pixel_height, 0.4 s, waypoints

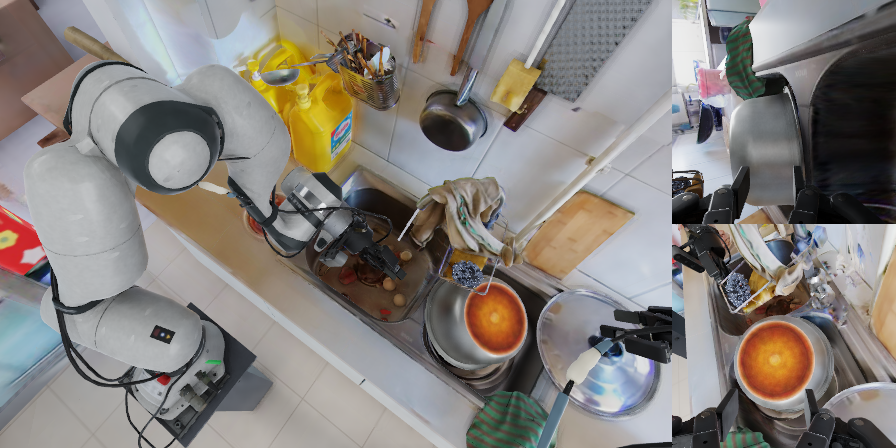R 509 685 140, -53 77 36, 80 31 51, 59. L 150 866 297, 73 43 -53, -29 90 32, 40. Camera 958, 0 89 45, 100 0 0

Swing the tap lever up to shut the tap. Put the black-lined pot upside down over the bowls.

done
